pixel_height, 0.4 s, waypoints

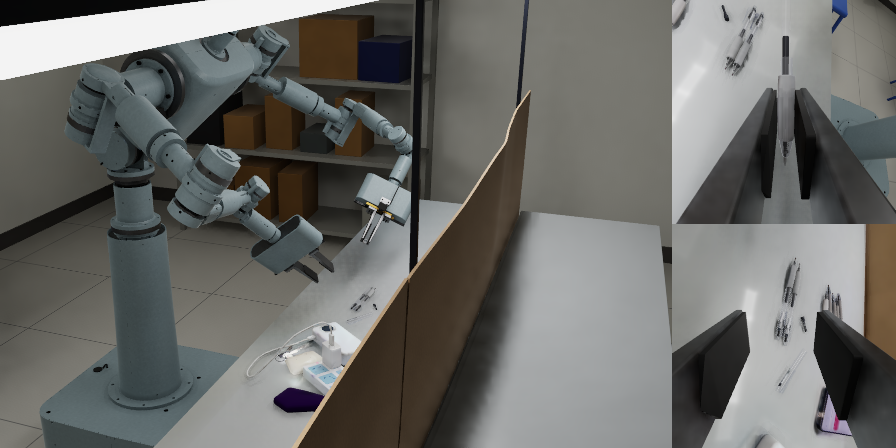R -35 758 1735, 62 68 39, 77 -62 -14, 43. L 85 755 1957, -43 65 -63, -89 -41 18, 11. Camera 867, 0 34 94, 100 0 0

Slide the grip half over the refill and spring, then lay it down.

R322271109500500500499 L371238110508500497494
